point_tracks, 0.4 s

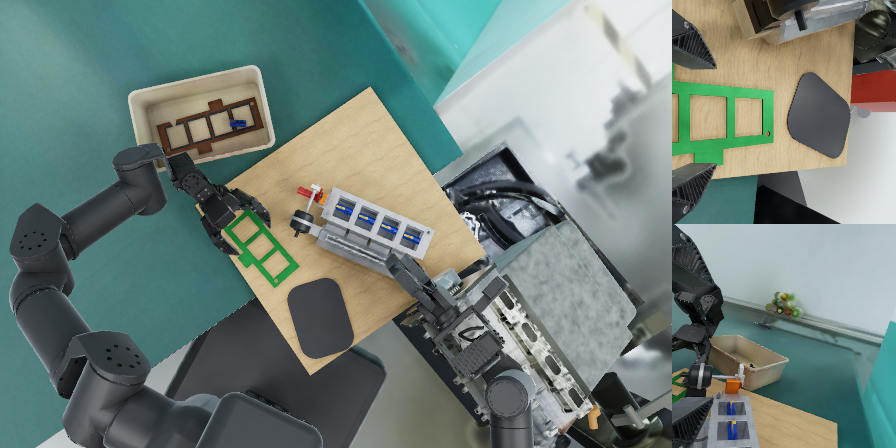R 111 56 1267, -63 -73 27, 34 5 94, 100. L -186 37 1475, 50 59 64, -75 66 -3, 89. Camera 1532, 0 -5 -100
0: (433.9, 299.6, 1.235)
1: (384.7, 252.7, 1.211)
2: (400.6, 253.0, 1.323)
10: (222.3, 208.4, 1.398)
11: (236.3, 256.2, 1.473)
12: (272.3, 224.5, 1.476)

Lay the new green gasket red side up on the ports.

0: (434.0, 299.6, 1.235)
1: (384.7, 252.7, 1.210)
2: (400.6, 253.0, 1.323)
10: (222.5, 209.2, 1.417)
11: (236.1, 256.4, 1.492)
12: (271.8, 225.1, 1.495)
